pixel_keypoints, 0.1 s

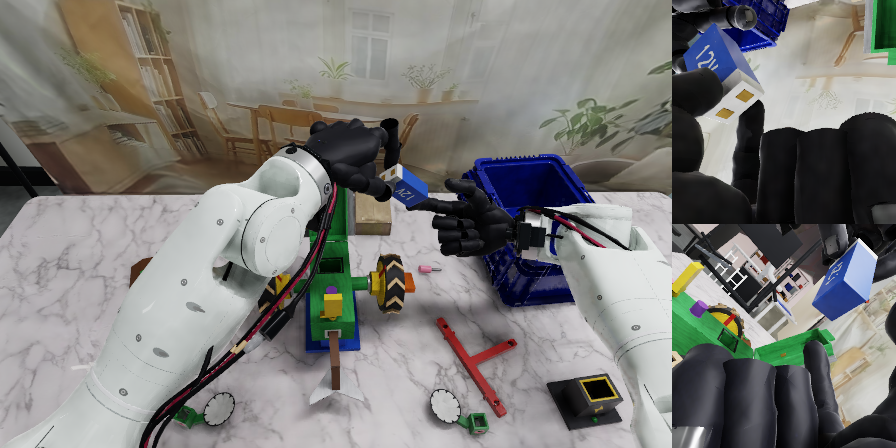R 145 -33 626, -72 -54 -45, 68 -37 -64, 52, tips -30 -122 202, -17 -186 199, -30 -137 94, -13 -136 82, 2 -128 80. L 76 -67 579, 75 42 51, 9 -83 55, 22, tips -31 151 185, -20 170 179, -29 139 86, -18 136 76, 1 130 70. Camera 715, 0 -68 -73

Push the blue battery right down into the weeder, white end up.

R642529503577483507619453503t501499500i501501500 L479368515539433514537458523t500500500i500500500
